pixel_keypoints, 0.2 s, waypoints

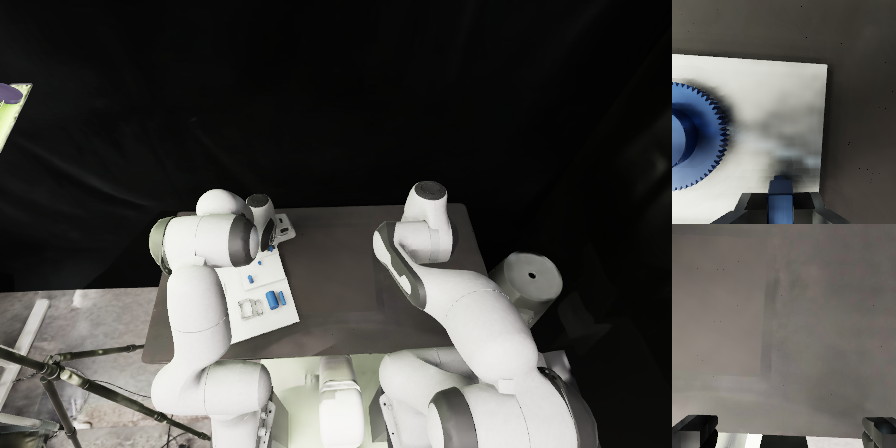R 208 83 1036, 0 56 83, 100 -6 4, 78. L -247 88 1371, -1 58 82, 92 -32 24, 12. Camera 1208, 1 -57 -82

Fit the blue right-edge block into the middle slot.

L426502474435529475429531477
